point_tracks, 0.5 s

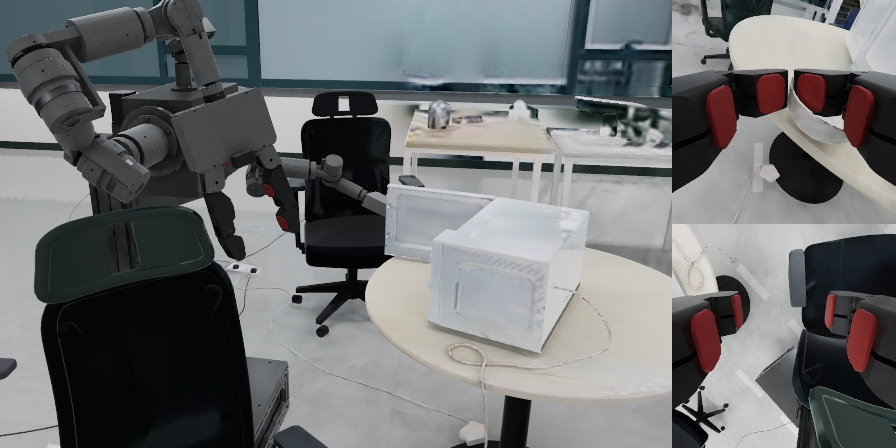R -145 29 1272, 28 91 29, -80 39 -46, 106. L 369 30 2271, 87 44 -22, -31 14 -94, 2. Base. Camera 847, 0 -94 -34
0: (244.6, 182.6, 1.237)
1: (289.7, 226.1, 1.302)
2: (236.5, 251.3, 1.243)
10: (408.9, 217.7, 2.297)
11: (438.5, 232.8, 2.261)
12: (439.4, 231.9, 2.281)
base: (0.000, 0.000, 0.000)

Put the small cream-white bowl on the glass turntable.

0: (244.5, 182.7, 1.237)
1: (289.7, 226.1, 1.302)
2: (236.5, 251.3, 1.243)
10: (410.7, 207.2, 2.283)
11: (440.4, 222.3, 2.246)
12: (441.3, 221.5, 2.265)
